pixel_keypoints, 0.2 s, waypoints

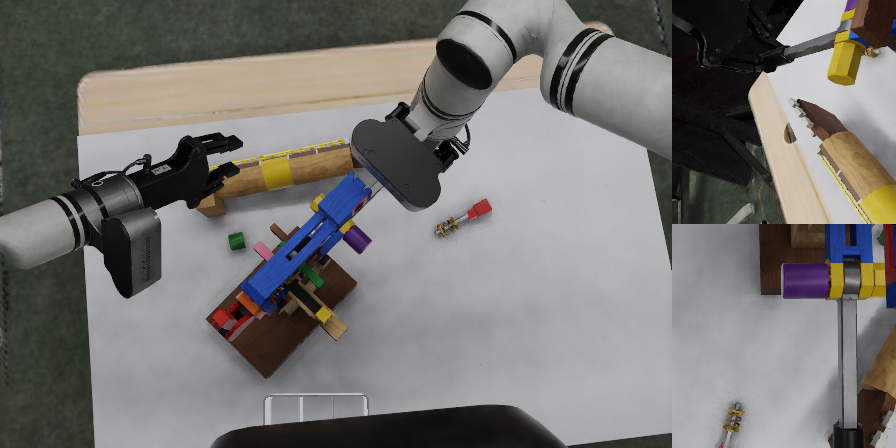R 90 -86 883, -8 18 98, -72 -69 7, 18. L -129 -79 897, 68 -37 63, -18 75 64, 33. Camera 1018, 0 -19 -98

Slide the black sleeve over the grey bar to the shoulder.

R594349499580405500567388498 L309453500391429501395372498
